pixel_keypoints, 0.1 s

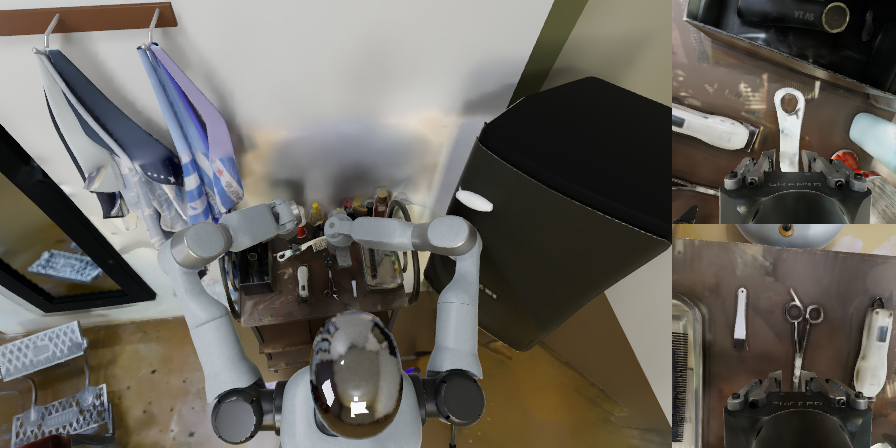R -6 166 1382, -8 51 86, -98 11 -16, 23. L -147 95 1406, 6 41 91, -42 -82 40, 32. Camera 1277, 0 -57 -82

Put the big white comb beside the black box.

R512538494516556497502562493 L451533487456547483459553493
